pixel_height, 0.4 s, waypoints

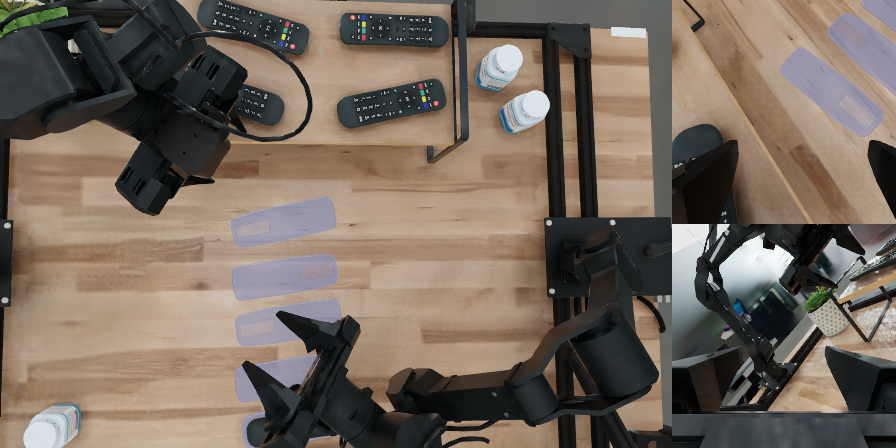R -22 643 -89, -74 -12 66, 43 66 61, 78. L -81 646 135, 53 84 -16, -54 19 -82, 67. Camera 851, 9 99 8, 100 -9 0

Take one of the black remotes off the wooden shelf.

R270342208500500500501 L199078190484467516501
